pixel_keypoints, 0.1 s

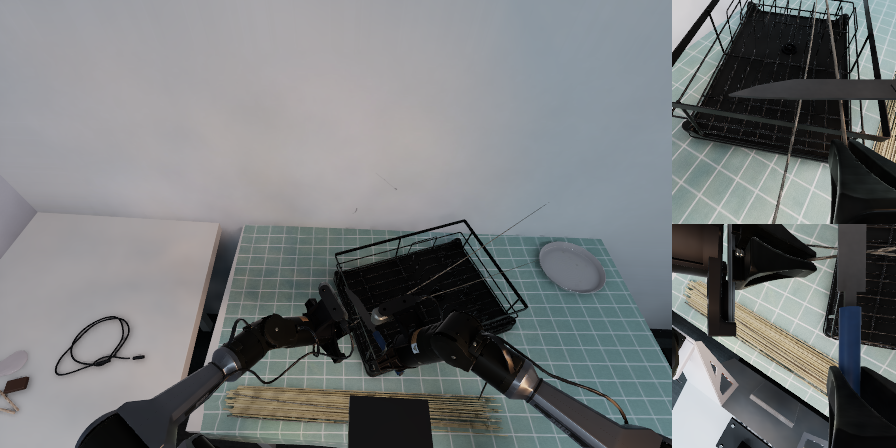R 109 262 696, -33 44 84, 87 -21 45, 15. L 25 229 772, 68 15 71, 46 68 -58, 3. Camera 925, 0 -63 -77

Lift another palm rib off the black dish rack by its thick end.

R586681500550697505558692495 L472658499513657501510648496
